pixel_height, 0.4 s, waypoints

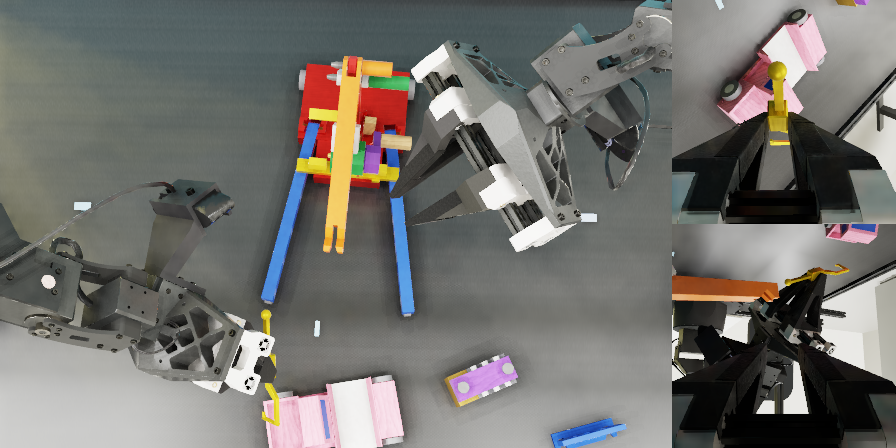R 53 557 175, -66 67 -33, 45 0 -89, 20. L -75 682 63, 64 74 -19, 69 -67 -29, 11. Camera 780, -1 96 27, 100 1 0

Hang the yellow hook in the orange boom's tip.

R415202223500500500501 L295335117540530474489
